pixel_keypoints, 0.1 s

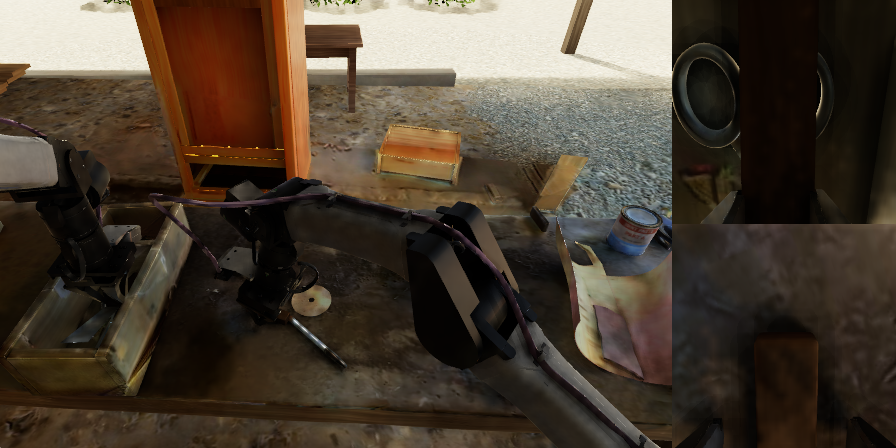R -117 143 688, -23 69 69, 39 -58 71, 44. L -356 115 649, 1 76 64, 100 -1 0, 22. Camera 558, 0 -78 -62

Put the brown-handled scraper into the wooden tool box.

R441559501422644504440606498 L249525500285609498272609498
